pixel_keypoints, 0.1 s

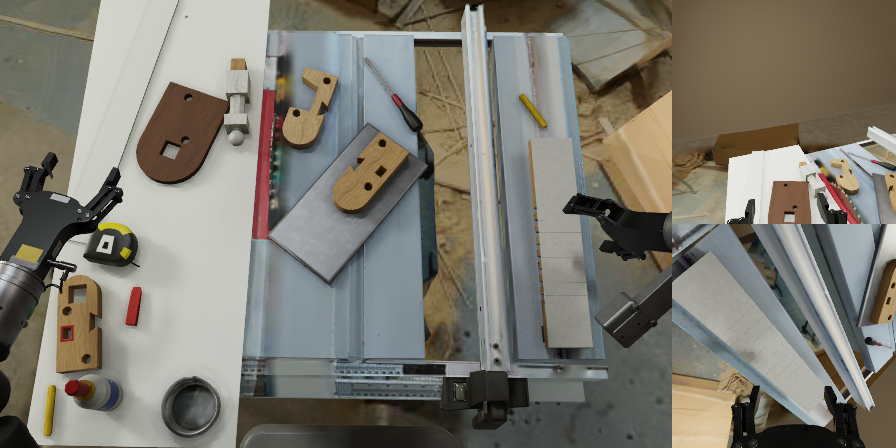R 333 4 843, -32 -5 95, -71 -65 -27, 70. L -294 -60 746, 25 -81 54, 96 26 -6, 70. Camera 909, 0 -33 -95

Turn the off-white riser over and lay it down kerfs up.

R815512503773534503722480508
